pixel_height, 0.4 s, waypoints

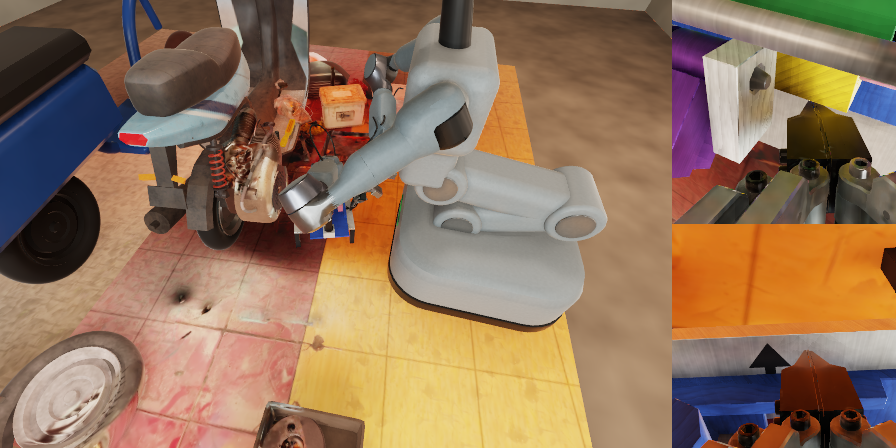R 62 1012 939, -34 94 -4, 10 0 -99, 0. L -98 986 941, -26 90 36, 19 41 -89, 0. Camera 1126, 0 76 65, 100 0 0

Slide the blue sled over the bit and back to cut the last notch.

R351209115 L316205136499502497500
